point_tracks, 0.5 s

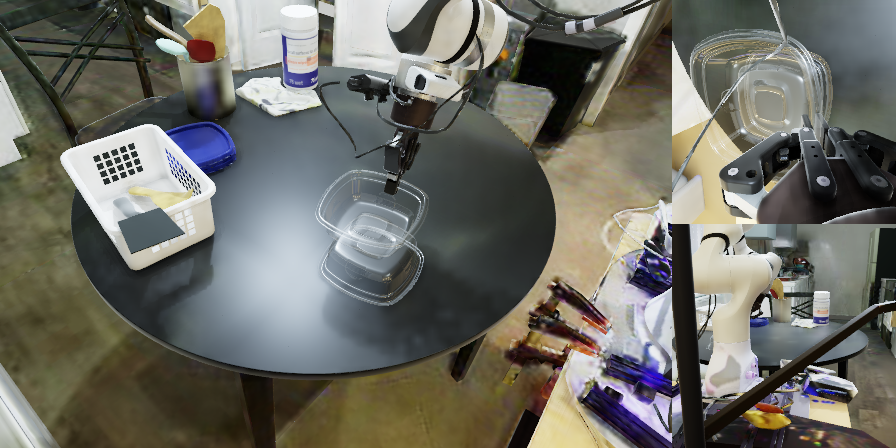R 103 -69 836, -23 92 33, 44 -20 87, 12. Camera 639, 3 -73 -69
0: (410.6, 121.3, 0.797)
1: (389.2, 187.2, 0.822)
2: (394.9, 185.1, 0.850)

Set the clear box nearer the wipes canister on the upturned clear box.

0: (416.6, 134.7, 0.792)
1: (395.7, 200.1, 0.822)
2: (399.1, 198.4, 0.840)
